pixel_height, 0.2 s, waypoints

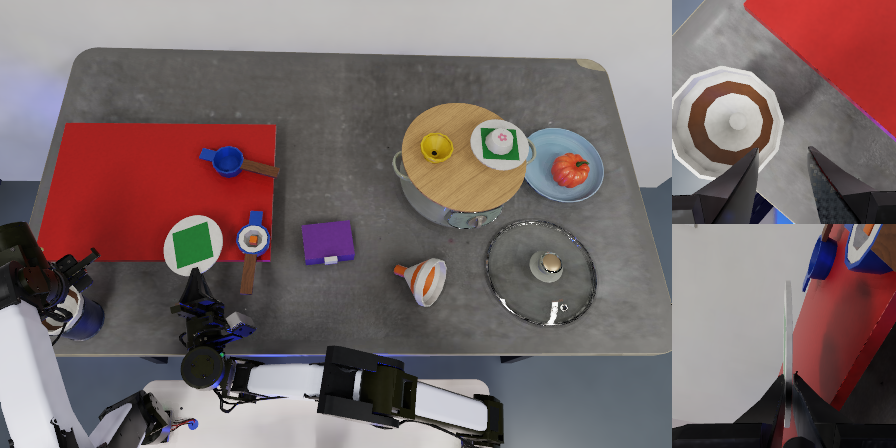R -224 841 249, -22 1 98, 24 97 4, 4. L -432 810 213, -23 94 25, 73 0 68, 29. Camera 993, 3 92 38, 100 -3 0

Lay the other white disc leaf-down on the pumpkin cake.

R200273167505497477496 L065288184500500500499
